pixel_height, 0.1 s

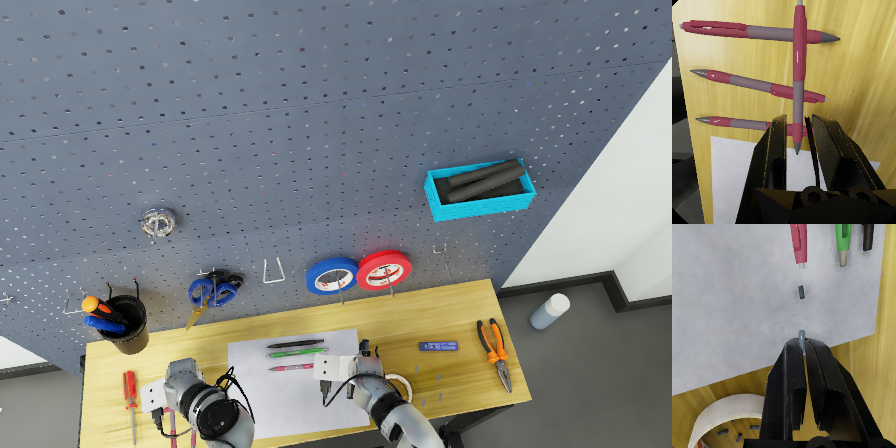R 42 1099 259, -16 94 29, 5 -29 96, 4. L -283 1078 191, -11 99 -5, -30 1 95, 19. Camera 1132, 1 87 49, 100 -1 0

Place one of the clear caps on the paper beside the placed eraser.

R347363035504493499497 L194397054500500500501
